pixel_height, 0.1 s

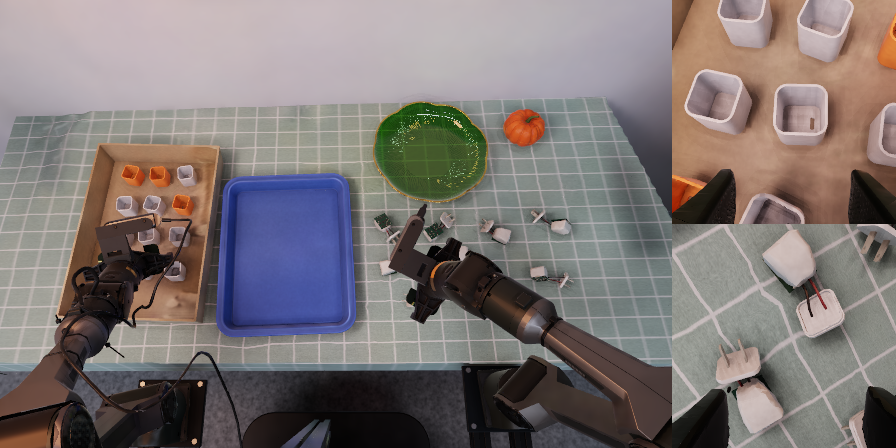R 152 788 200, -9 96 26, 46 -19 87, 52. L -371 820 259, -19 80 57, 97 8 22, 47. Camera 900, 0 93 36, 100 0 0

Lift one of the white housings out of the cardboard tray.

R418290091484479469492 L137249084504499500499
